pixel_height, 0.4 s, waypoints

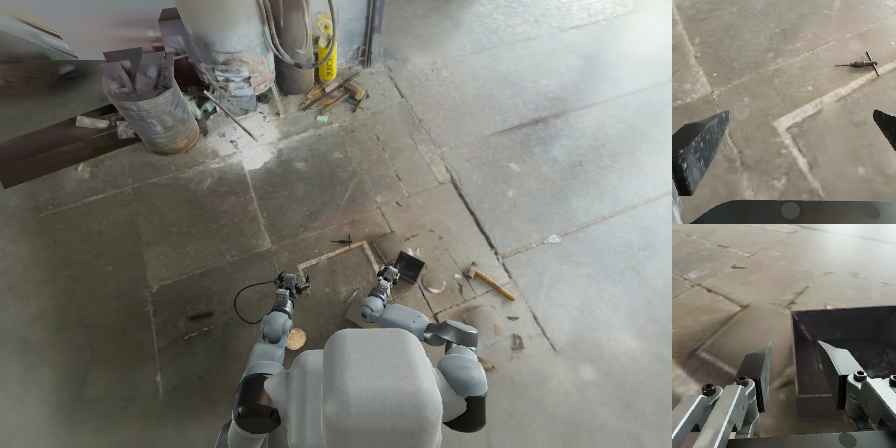R 277 1406 429, 44 45 77, 87 0 -50, 37. L -160 1278 347, 11 61 78, 99 -1 -13, 101. Camera 1499, 0 91 41, 100 0 0

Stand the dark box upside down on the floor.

R395263085500501499498
